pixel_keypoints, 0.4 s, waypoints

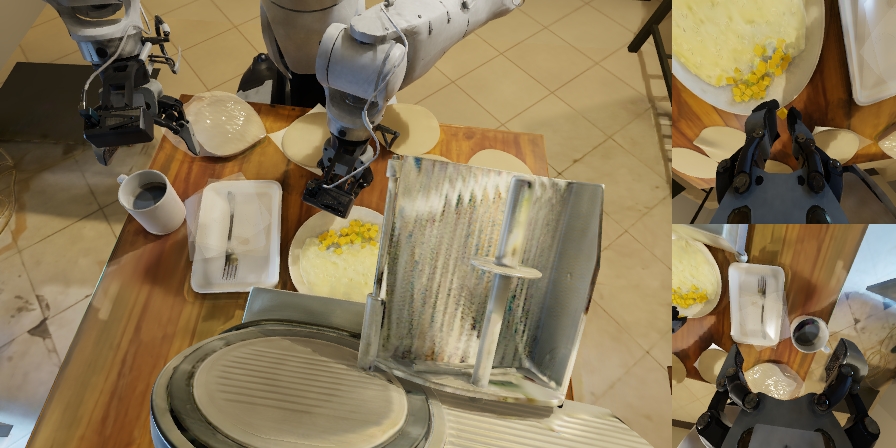R -268 -93 594, 7 81 58, -99 13 -6, 119. L 7 -48 701, -11 64 76, -91 -37 18, 10. Camera 664, 0 -45 -89

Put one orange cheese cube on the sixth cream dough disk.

R291283500370398500272415500 L496289599481366591491376589
